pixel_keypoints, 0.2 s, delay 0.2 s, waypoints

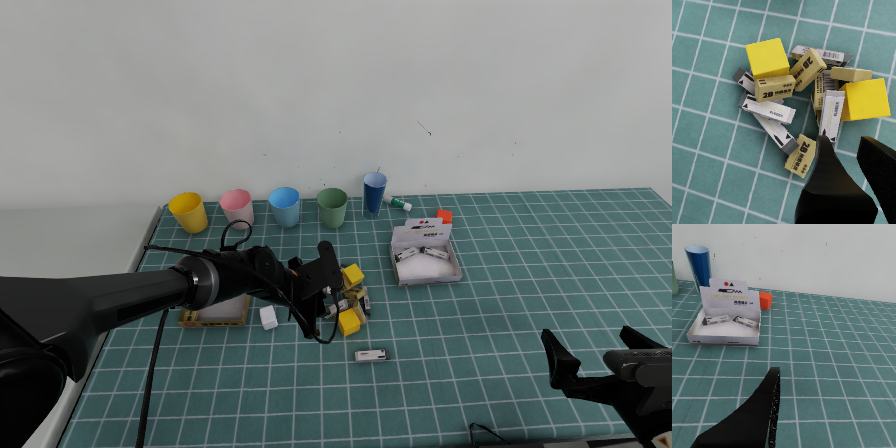R 360 162 429, 7 -47 88, 99 -8 -12, 100. L -27 154 579, 42 44 80, 27 77 -57, 27. Camera 603, 1 -66 -75

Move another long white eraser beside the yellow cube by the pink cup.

R826803500707672500798668500 L456598524490638524485609517
